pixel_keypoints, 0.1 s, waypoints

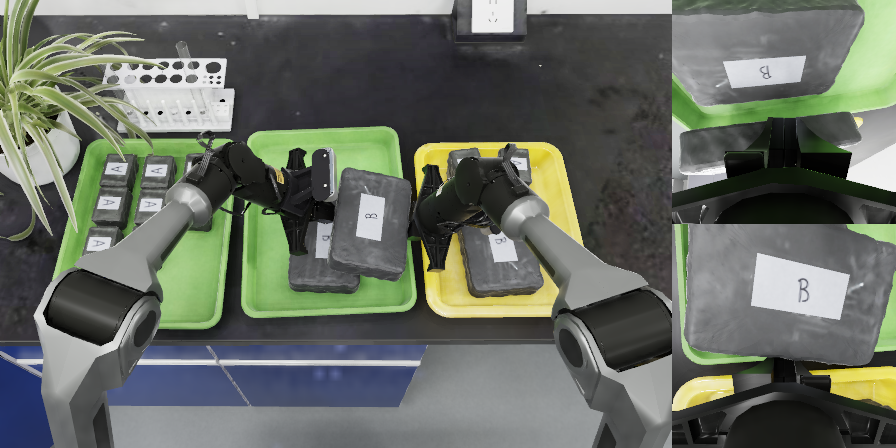R 124 11 912, -30 30 91, 0 -95 31, 0. L -17 -17 903, 58 25 78, -3 -95 32, 0. Camera 896, -1 -48 -88

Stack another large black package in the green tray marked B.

R575459499542502499542484498 L411458515462487512462505511
